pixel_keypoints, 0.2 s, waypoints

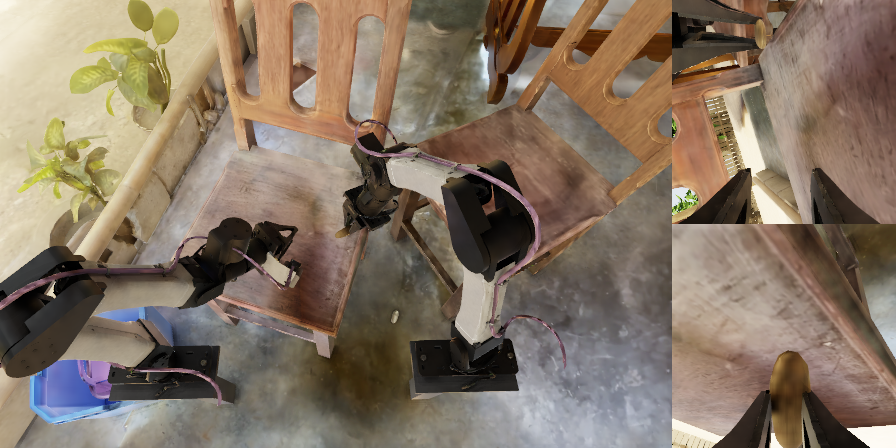R 35 6 911, -39 53 76, 56 79 -26, 15. L -102 26 857, 62 -31 72, -40 66 63, 30. Camera 1367, 0 -47 -88

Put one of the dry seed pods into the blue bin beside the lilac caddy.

R527454501499492496505506499 L419554512459529503467513505
